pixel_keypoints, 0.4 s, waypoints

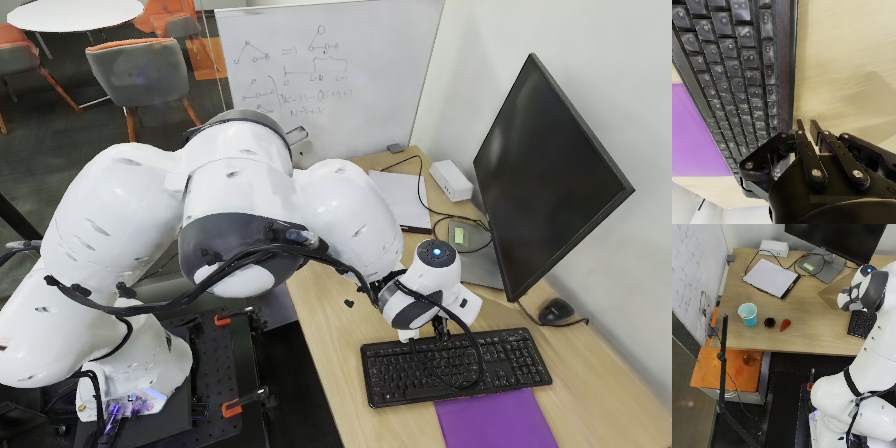R 260 265 836, 23 63 74, -11 -74 66, 17. Camera 821, 4 -67 -74

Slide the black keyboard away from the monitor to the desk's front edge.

R603643485605678492601664482
